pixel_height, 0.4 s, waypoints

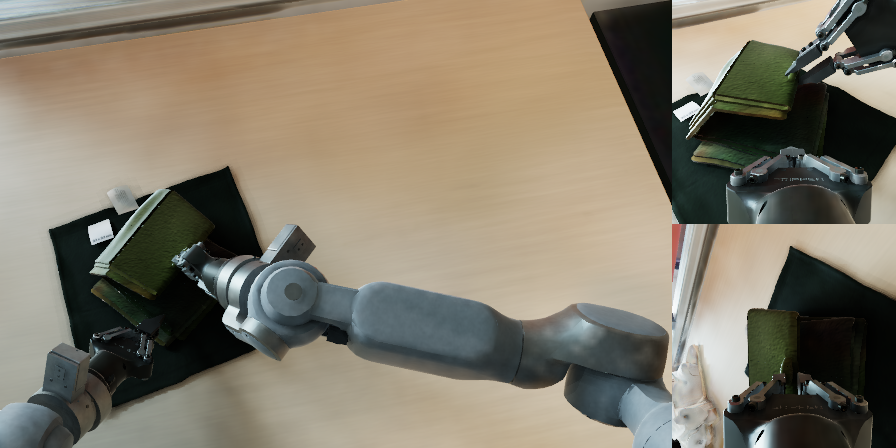R -224 914 372, -59 68 44, 55 73 -40, 14. L -257 969 306, 29 63 72, 92 1 -38, 0. Camera 1003, 0 90 43, 100 0 0

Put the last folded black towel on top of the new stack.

R203285051492500490486 L161322029498500500500
